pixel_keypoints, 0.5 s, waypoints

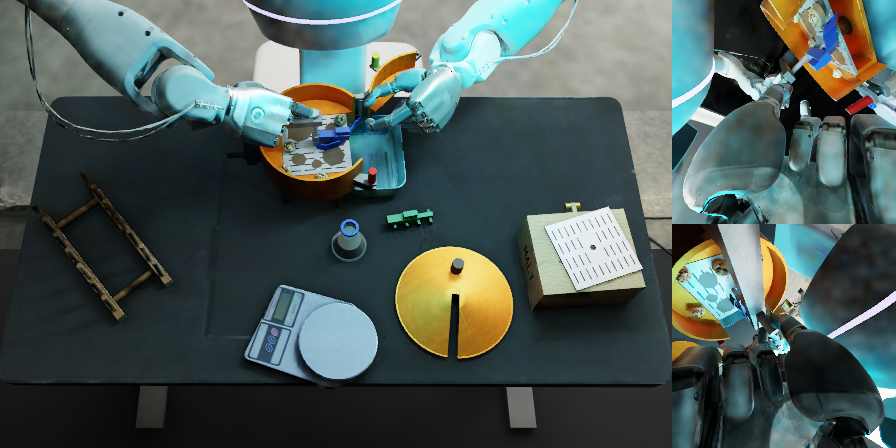R -75 -198 1213, 31 -10 95, -80 -57 19, 12, tips -42 -86 196, -41 -107 196, -24 -78 97, -3 -79 92, 16 -86 82. L 59 -196 1249, -94 23 26, 10 90 -43, 26, tips -44 80 194, -43 114 194, -24 80 99, -4 81 93, 15 86 83. Camera 1223, 0 -43 -91

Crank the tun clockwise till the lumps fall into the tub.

R431310506465323506452311505 L599307500534353499531317501i500500500
